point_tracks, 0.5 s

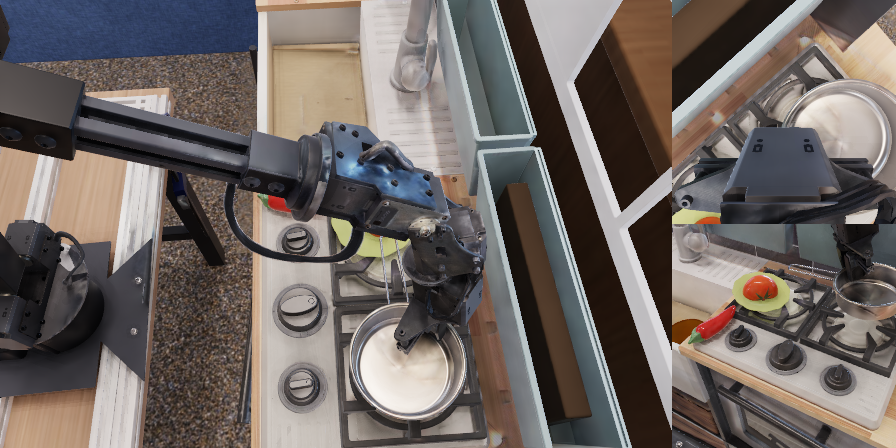R 87 83 433, 20 60 78, -62 69 -37, 8. Camera 515, 0 -45 -89
0: (428.1, 240.0, 0.339)
1: (444.2, 306.6, 0.438)
2: (426.7, 331.3, 0.427)

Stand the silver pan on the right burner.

0: (437.3, 305.0, 0.364)
1: (458.2, 345.1, 0.467)
2: (427.6, 388.9, 0.448)
